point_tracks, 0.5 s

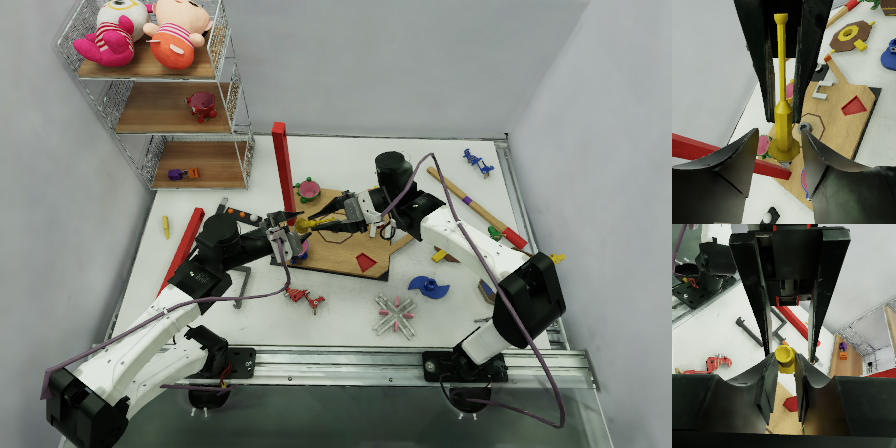R -43 -3 783, -94 33 -9, -32 -94 -11, 16. L -71 1 795, 87 -34 35, 32 94 11, 45. Camera 953, 3 -51 -86
0: (368.5, 204.3, 0.794)
1: (318.6, 230.4, 0.785)
2: (313.2, 214.5, 0.781)
10: (250.2, 244.8, 0.752)
11: (308.1, 238.8, 0.798)
12: (298.0, 210.4, 0.791)

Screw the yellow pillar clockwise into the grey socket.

0: (368.5, 204.0, 0.794)
1: (317.4, 226.5, 0.784)
2: (314.3, 217.7, 0.781)
10: (235.7, 251.7, 0.744)
11: (295.1, 246.8, 0.791)
12: (285.4, 217.9, 0.785)
